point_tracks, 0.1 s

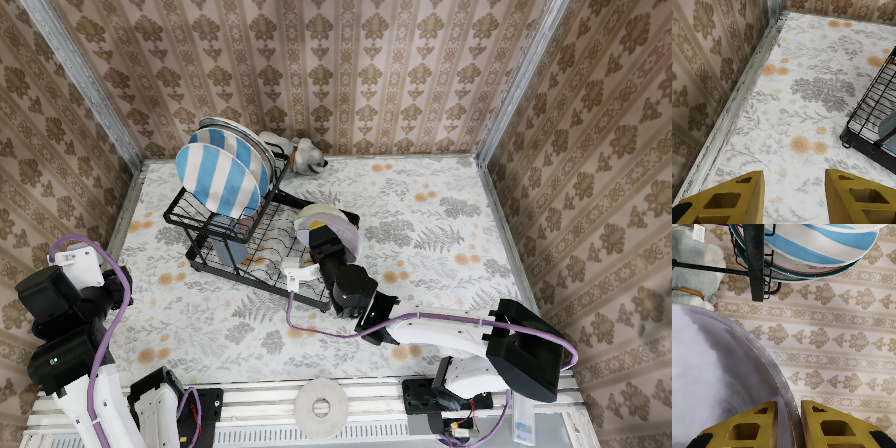R -40 9 773, -36 -80 47, -10 -47 -88, 10. L -441 100 714, -29 -35 89, 94 -28 20, 30. Camera 924, 1 -56 -83
0: (337.8, 277.8, 0.716)
1: (317.9, 231.3, 0.786)
2: (316.0, 224.7, 0.760)
10: (89.9, 309.8, 0.607)
11: (122.7, 271.6, 0.719)
12: (95.3, 279.4, 0.709)

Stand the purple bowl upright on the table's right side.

0: (354.0, 286.2, 0.700)
1: (333.5, 237.6, 0.770)
2: (333.1, 232.8, 0.753)
10: (90.0, 309.8, 0.607)
11: (122.7, 271.6, 0.719)
12: (95.5, 279.4, 0.710)
